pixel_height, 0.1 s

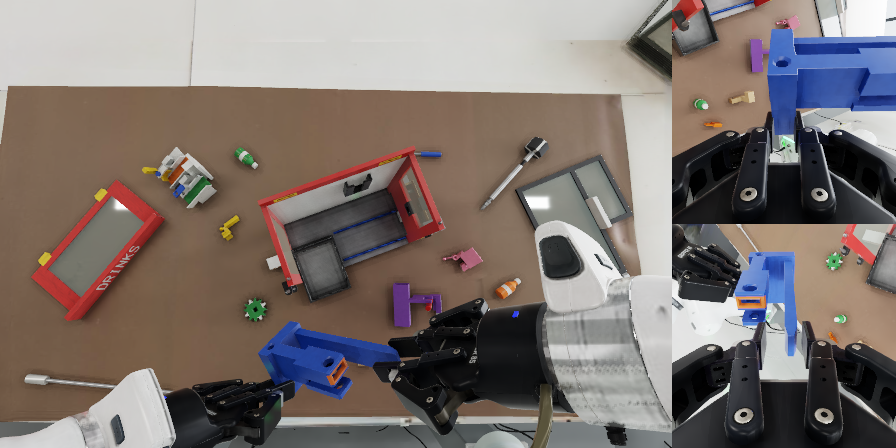R 67 393 -83, -61 77 -18, 58 59 56, 32. L -61 490 -139, 67 74 9, 74 -67 -6, 20. Camera 890, 2 99 14, 100 -2 0

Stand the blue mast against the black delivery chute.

R386357486502501501499 L280389400500500500480
